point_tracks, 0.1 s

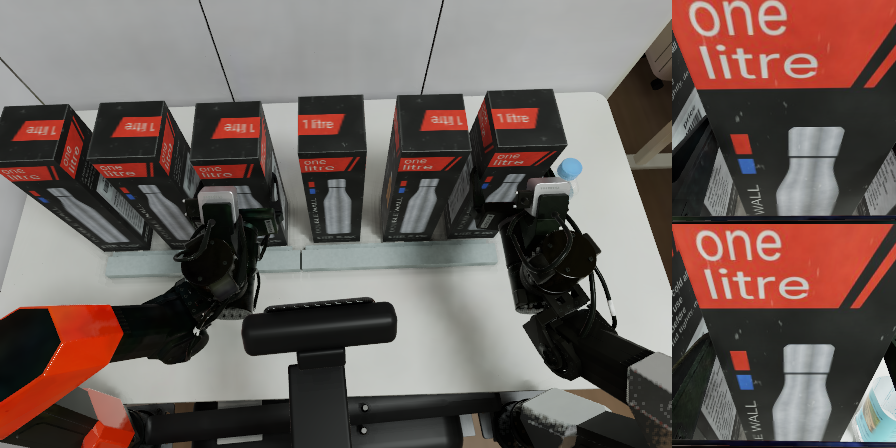R 246 -69 644, -2 -89 46, 100 -2 -1, 94. L -138 -59 651, -3 -88 47, 100 -4 1, 94. Camera 790, -2 -41 -91
0: (527.0, 253.2, 0.590)
1: (469.1, 176.3, 0.645)
2: (549.7, 174.4, 0.644)
10: (233.8, 260.1, 0.595)
11: (279.4, 181.6, 0.652)
12: (199.9, 184.4, 0.651)

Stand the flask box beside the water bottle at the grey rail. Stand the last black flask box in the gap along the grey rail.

0: (529.6, 261.7, 0.583)
1: (470.6, 183.3, 0.638)
2: (552.4, 181.1, 0.637)
10: (232.4, 268.1, 0.587)
11: (279.7, 187.9, 0.643)
12: (198.9, 190.2, 0.643)
